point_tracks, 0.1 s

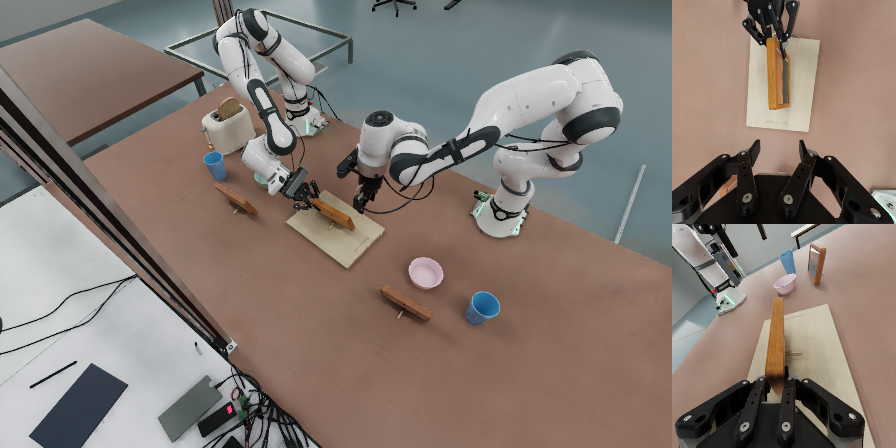R -66 -70 1271, 73 57 38, -54 82 -18, 22. L 102 -65 1091, -3 56 83, 59 -66 47, 66. Camera 1056, -1 -60 -80
0: (295.6, 187.9, 1.226)
1: (322.2, 202.1, 1.275)
2: (316.3, 210.8, 1.267)
10: (370.0, 181.1, 0.992)
11: (372.8, 197.0, 1.111)
12: (358.8, 213.1, 1.071)

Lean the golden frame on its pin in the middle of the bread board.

0: (295.6, 187.9, 1.226)
1: (320.7, 204.3, 1.273)
2: (317.9, 208.5, 1.269)
10: (369.7, 181.0, 0.991)
11: (372.6, 196.9, 1.111)
12: (358.8, 213.0, 1.071)
